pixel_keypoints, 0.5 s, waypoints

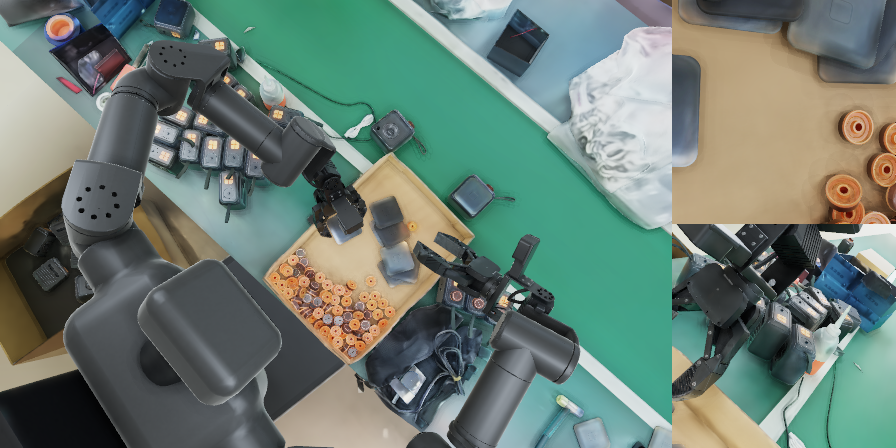R 191 33 975, -71 -53 47, 64 -20 75, 84. L 22 5 1166, 21 50 84, -87 49 -7, 84. Camera 1209, 0 -15 -99

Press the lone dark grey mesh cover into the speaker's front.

R638572500576533498603515503 L498465510490519510527488510
